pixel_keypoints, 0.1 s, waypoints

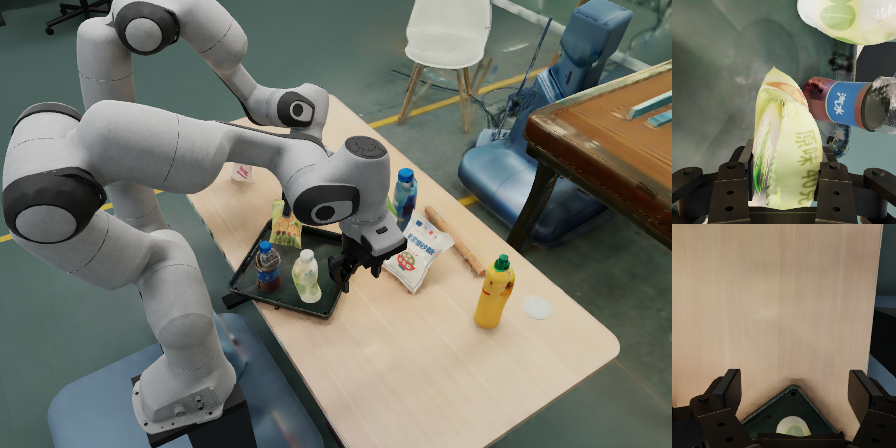R 49 112 1116, 0 72 69, -84 37 -39, 66. L -124 -35 1470, -22 97 8, -25 2 -97, 30. Camera 1121, 0 -72 -69

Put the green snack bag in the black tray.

R526521499542569500505597498 L460430490446496487453495493
